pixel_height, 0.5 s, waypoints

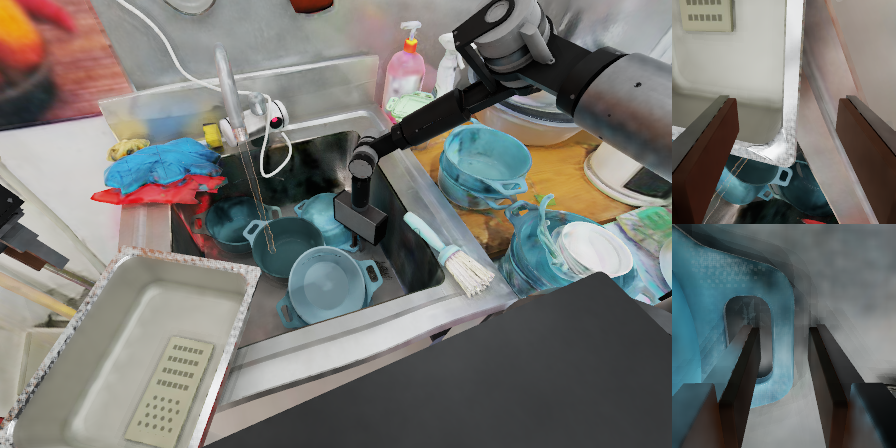R 70 761 510, 4 100 -3, 74 -5 -67, 20. L -387 372 222, 34 94 -8, -92 35 16, 41. Base. Head -22 53. Camera 772, 1 79 61, 100 -1 0

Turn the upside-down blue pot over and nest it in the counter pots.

R358245011500500500480 L045261401500500500499 B500500500 E501499
